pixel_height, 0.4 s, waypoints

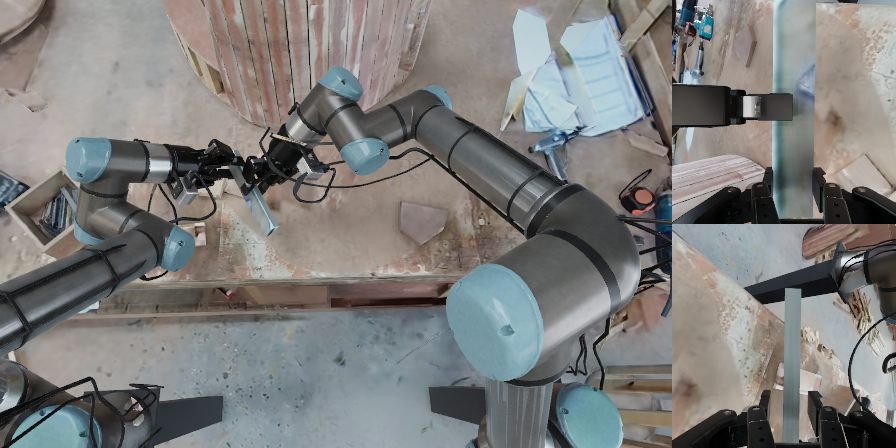R -163 808 395, -62 71 -34, -62 -71 -34, 39. L -210 810 448, 62 70 35, -61 71 -34, 39. Camera 985, 2 93 36, 100 -2 0

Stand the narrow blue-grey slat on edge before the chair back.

R254189176500500500496 L234168175500500500461
